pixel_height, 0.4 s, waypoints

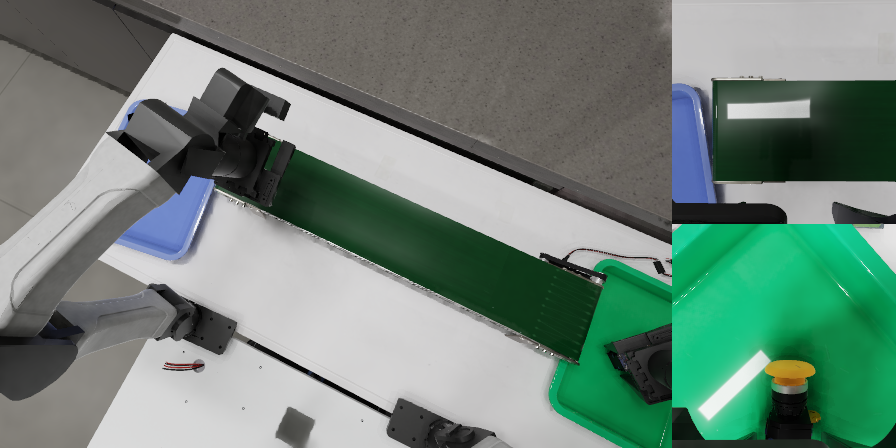R 517 739 -100, 30 94 12, 37 0 -93, 56. L -155 584 198, 15 94 30, 90 0 -44, 74. Camera 755, -2 97 22, 100 2 0

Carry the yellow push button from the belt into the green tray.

R618363023499500501518 L252187172500499501500
